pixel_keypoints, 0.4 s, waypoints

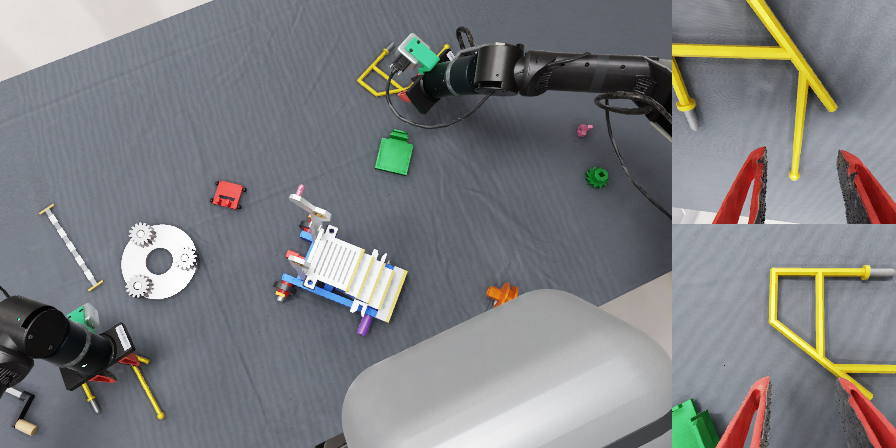R 141 -252 936, -42 -16 89, 64 -75 17, 36. L -350 237 827, 14 46 88, 83 -54 15, 35. Camera 923, 0 -23 -97

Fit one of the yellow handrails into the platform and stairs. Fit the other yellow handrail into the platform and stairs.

R605272529558301528579267528 L247691506302705505276731506
